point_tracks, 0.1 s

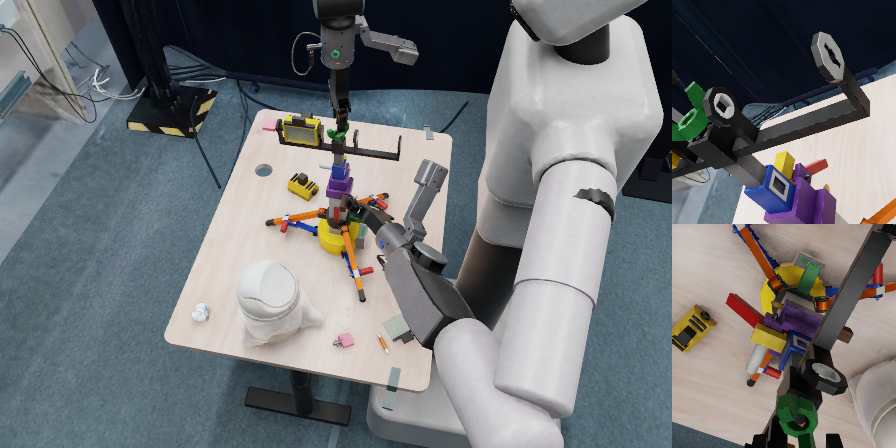R 5 -207 1046, -1 59 81, 18 79 -58, 32. L 51 -41 1056, -32 -44 84, 82 30 48, 40. Camera 1121, 0 -60 -80
0: (340.0, 68.2, 0.949)
1: (336.4, 109.9, 1.061)
2: (341.3, 128.0, 1.030)
10: (385.7, 230.6, 0.955)
11: (373.4, 208.1, 1.070)
12: (349.3, 198.4, 1.042)

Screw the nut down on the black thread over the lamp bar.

0: (339.0, 68.1, 0.949)
1: (330.2, 111.5, 1.058)
2: (345.3, 127.1, 1.032)
10: (385.6, 230.6, 0.955)
11: (373.5, 208.2, 1.070)
12: (349.1, 198.3, 1.041)
